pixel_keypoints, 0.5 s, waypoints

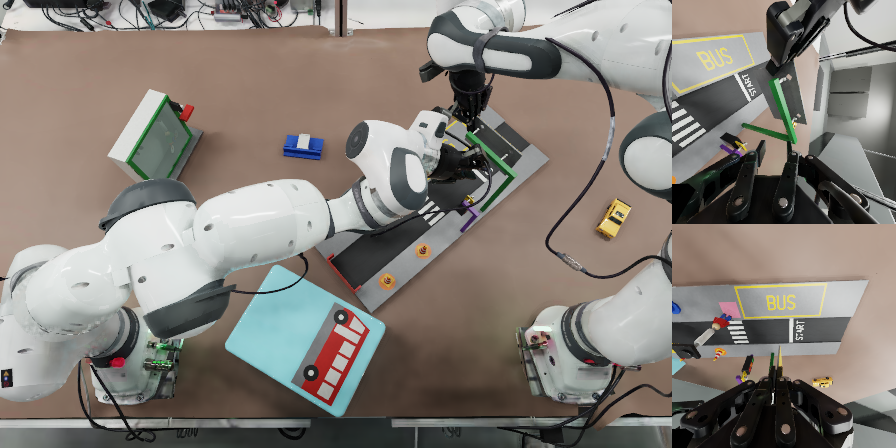R 337 -240 978, 33 67 67, 78 -59 21, 4. L 323 -119 901, 81 7 58, 56 -37 -74, 34. Camera 1045, -1 -34 -94

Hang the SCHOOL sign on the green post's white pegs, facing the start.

R629290502630360502635355501 L607409500653412497631431503
